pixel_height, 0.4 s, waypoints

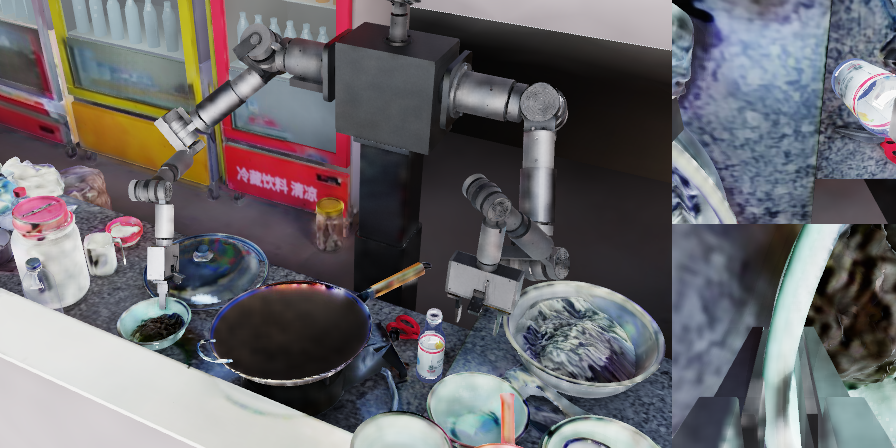R -458 1319 1553, -2 85 -53, -5 -53 -85, 8. L 309 1124 1261, -3 100 -1, -89 -2 46, 80. Camera 1381, 0 56 83, 100 0 0

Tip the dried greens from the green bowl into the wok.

R161279145500476501492 L477323257500500500500
